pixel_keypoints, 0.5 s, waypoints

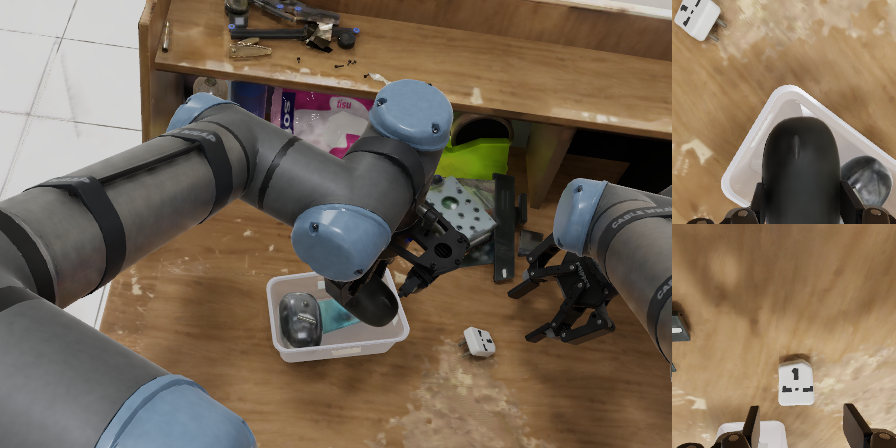R 237 114 1029, -66 54 52, 22 81 -55, 60. L 32 75 1000, -13 57 81, -67 55 -49, 53. Camera 952, 13 -56 -82

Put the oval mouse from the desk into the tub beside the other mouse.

R747581516661612514680690517 L538531527514620535531597514
